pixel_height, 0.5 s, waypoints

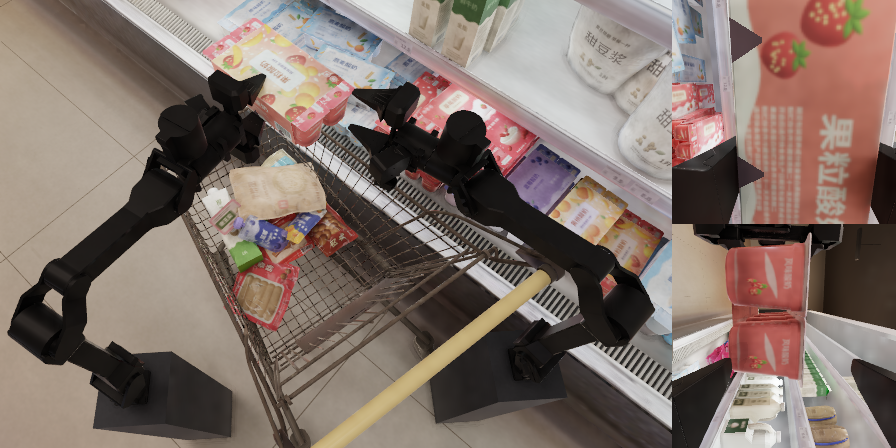R 37 634 514, -83 -4 56, 4 -100 -1, 86. L -125 653 568, 56 4 83, 2 -100 3, 58. Camera 1206, 0 90 44, 100 0 0

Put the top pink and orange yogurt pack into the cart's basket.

R363119562497500498499 L262094555500500500459
